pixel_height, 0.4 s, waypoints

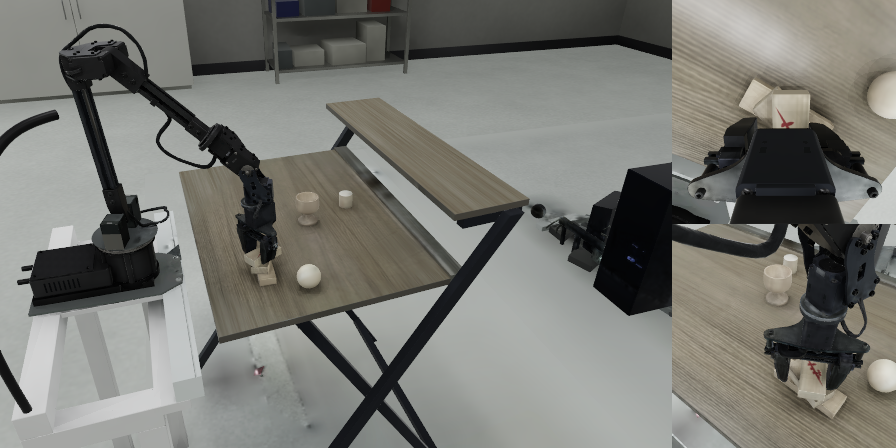R -136 509 788, 2 100 1, 73 0 -69, 46. Camera 554, 0 50 87, 100 0 0

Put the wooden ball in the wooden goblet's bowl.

R272231093500500497501
